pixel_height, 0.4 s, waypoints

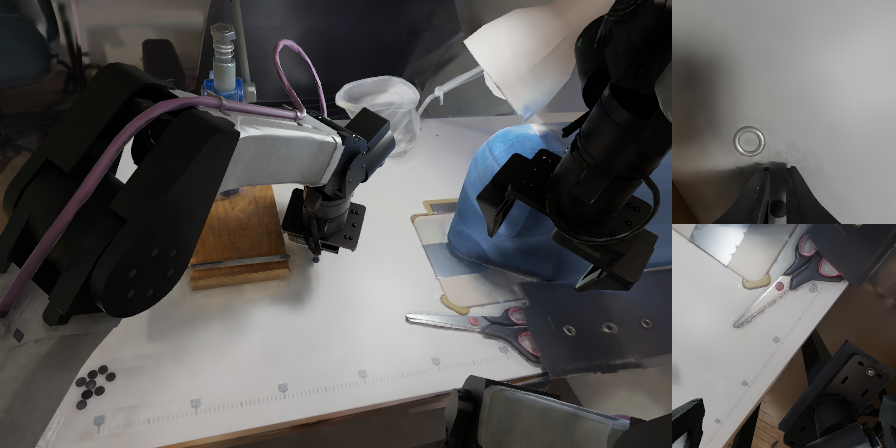R 248 335 287, 9 99 10, 77 -1 -64, 89. L 53 542 447, 5 95 30, 98 1 -21, 8. Camera 563, 10 74 66, 99 -14 0

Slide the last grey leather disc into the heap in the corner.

R539253227500500500501 L317255007497502502499
